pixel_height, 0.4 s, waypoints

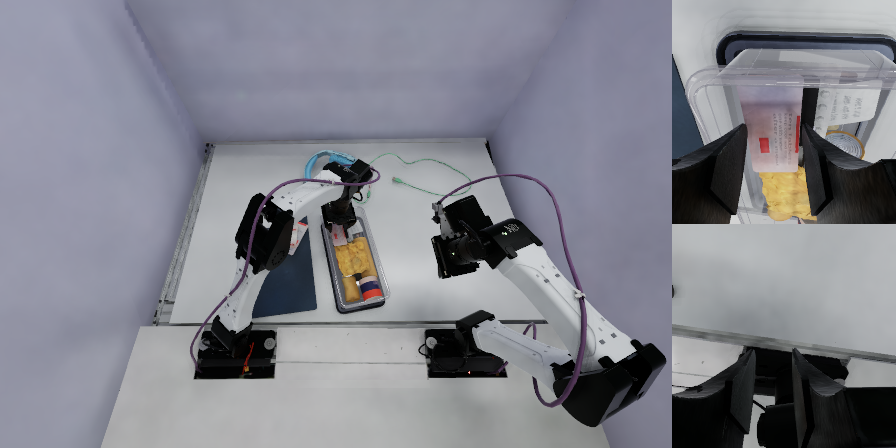R 280 694 269, -6 96 29, 98 0 22, 29. L 1 790 456, -12 97 21, 98 8 21, 43. Camera 846, 0 86 51, 100 0 0

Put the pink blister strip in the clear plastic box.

R446271152500500500499 L337226060500501499487
